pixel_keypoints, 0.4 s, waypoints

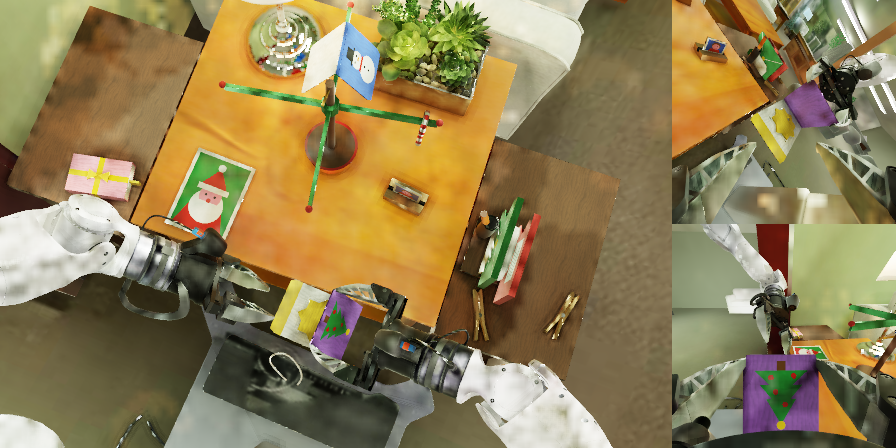R -7 149 1105, -88 -30 36, 39 -90 21, 95. L -117 124 1147, 86 36 36, 17 46 -87, 78. Camera 1336, 0 -22 -98

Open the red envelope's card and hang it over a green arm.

R567688500486678504505612496 L368588473438661495432586484
